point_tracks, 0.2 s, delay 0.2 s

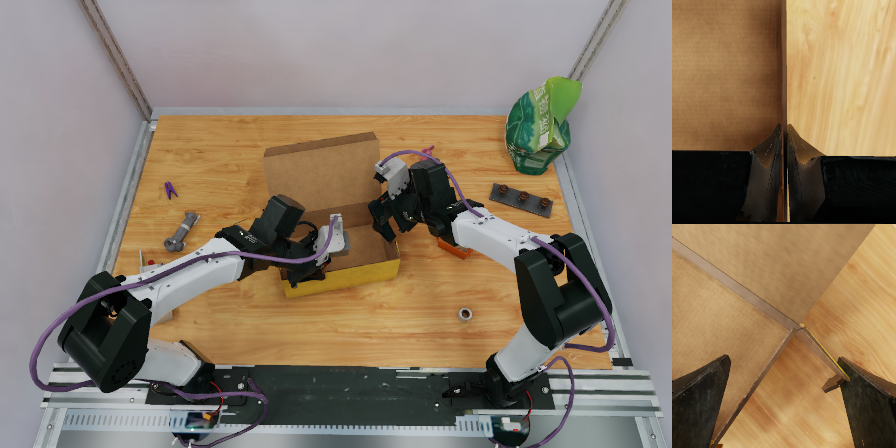R 121 -20 1021, -53 -13 84, 70 -62 35, 86. L -30 108 939, 71 27 65, 17 83 -54, 3. Camera 956, -1 -50 -87
0: (424.9, 221.9, 0.921)
1: (372.9, 229.9, 1.003)
2: (403.4, 201.5, 1.040)
10: (276.7, 262.9, 0.861)
11: (322.8, 280.0, 0.933)
12: (321.2, 270.5, 0.945)

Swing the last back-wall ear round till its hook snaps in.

0: (424.0, 229.3, 0.903)
1: (372.0, 234.7, 0.986)
2: (400.4, 208.0, 1.020)
10: (276.7, 262.9, 0.861)
11: (322.7, 279.5, 0.934)
12: (321.3, 271.1, 0.944)
